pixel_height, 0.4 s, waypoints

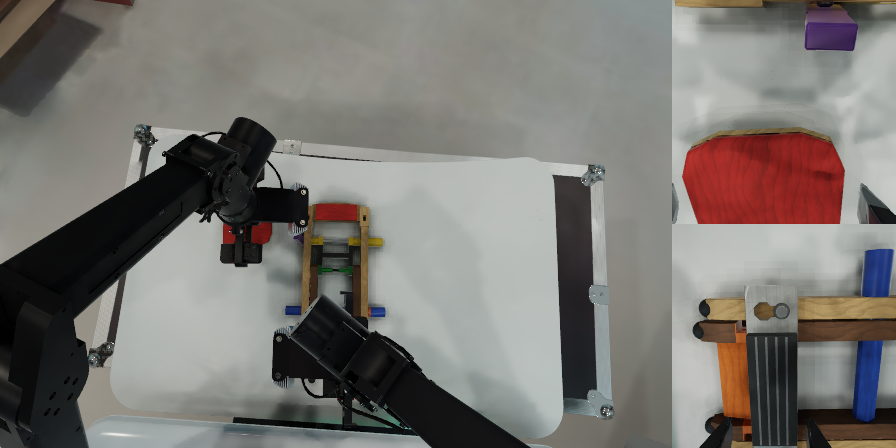R 5 696 -39, -17 99 1, 2 -1 100, 36. L -139 716 168, 2 100 -1, 1 -1 -100, 87. Camera 759, 0 98 22, 100 0 0

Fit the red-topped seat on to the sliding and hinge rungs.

R339353062500500500499 L251222031500499500501
